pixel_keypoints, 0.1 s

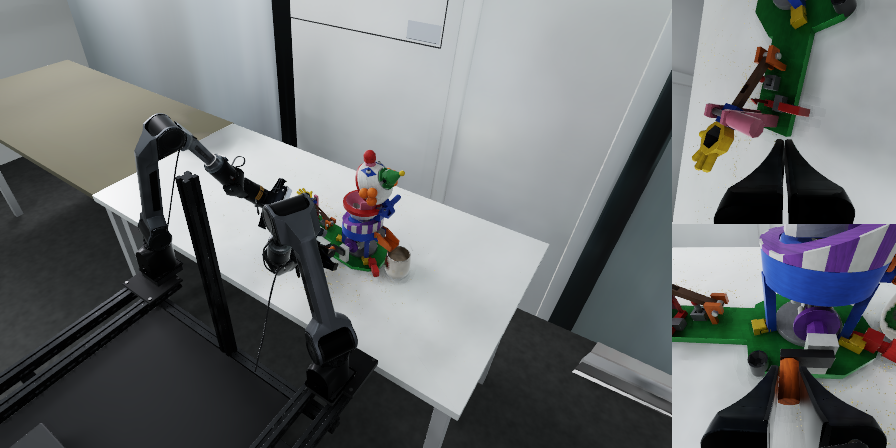R -21 80 1317, 59 -4 81, 74 42 -52, 15. L -148 -37 1423, 64 37 67, -36 92 -16, 0. Camera 948, 1 -77 -63

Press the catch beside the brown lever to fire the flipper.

R467544496491538494496542500 L425459500
